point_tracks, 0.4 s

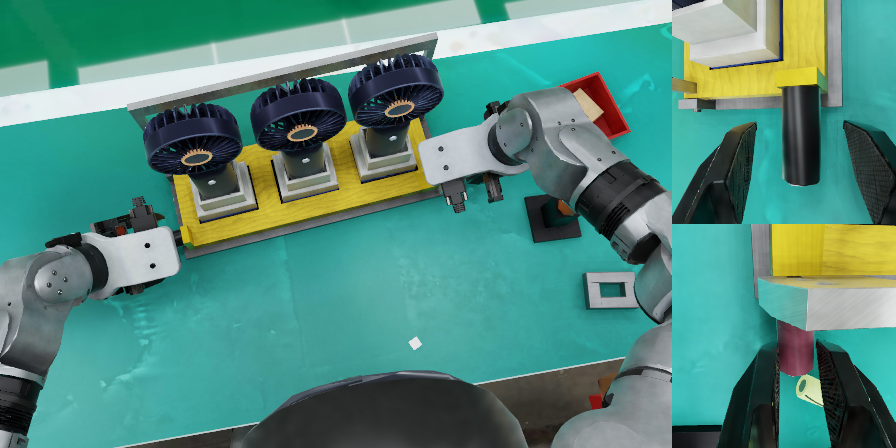R 156 -65 752, -20 16 97, -24 -96 10, 18. L -191 21 717, 42 -20 88, 23 97 11, 48. Camera 731, 0 -25 -97
0: (516.8, 140.6, 0.636)
1: (472.7, 184.8, 0.750)
2: (464.0, 153.8, 0.754)
10: (84.0, 271.5, 0.611)
11: (174.0, 272.1, 0.721)
12: (158.3, 213.7, 0.713)

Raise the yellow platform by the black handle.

0: (544.0, 132.1, 0.636)
1: (492.8, 169.4, 0.751)
2: (488.2, 153.2, 0.753)
10: (84.0, 271.5, 0.611)
11: (174.0, 271.9, 0.721)
12: (158.3, 213.8, 0.713)
